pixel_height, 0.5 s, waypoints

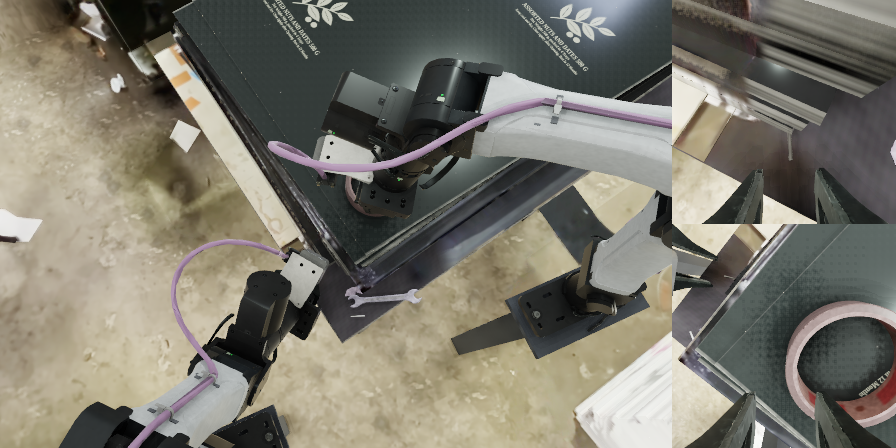R 53 635 248, -20 98 0, 22 4 98, 29. L -47 792 164, 37 69 63, 86 0 -51, 26. Camera 814, 0 95 31, 100 0 0

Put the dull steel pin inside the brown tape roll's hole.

R374197179500500500501 L312275018499497500492
